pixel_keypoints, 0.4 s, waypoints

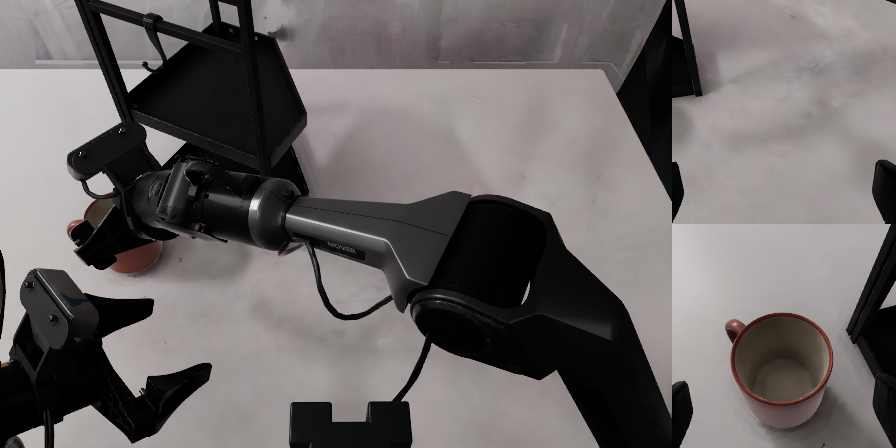R -253 -15 650, -59 -2 81, 66 -59 47, 99. L -166 115 527, 66 -17 73, 70 49 -52, 99. Camera 638, 0 -62 -79

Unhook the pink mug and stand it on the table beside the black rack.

R326483503250530502336442505 L203745500368734498301620502
